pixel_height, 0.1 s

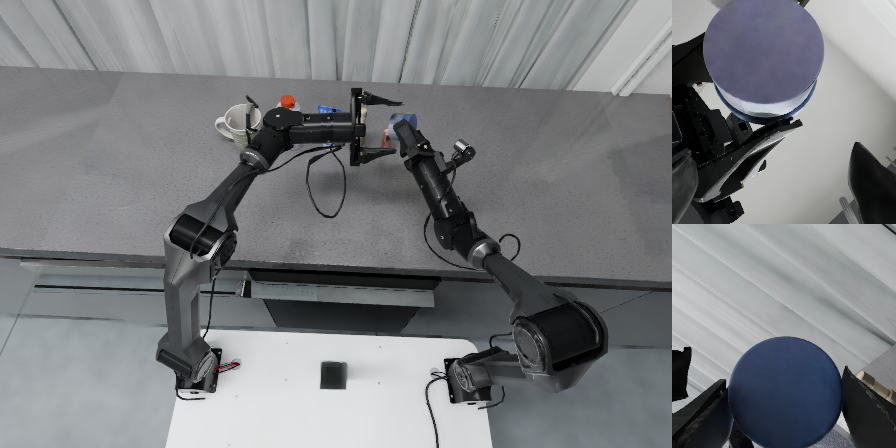R 159 556 523, -35 -18 92, 49 80 34, 58. L 118 520 498, 100 0 2, -2 -81 59, 81. Camera 795, 2 88 48, 100 -2 0

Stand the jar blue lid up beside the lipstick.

R409129248506502489459 L366131245494493507501
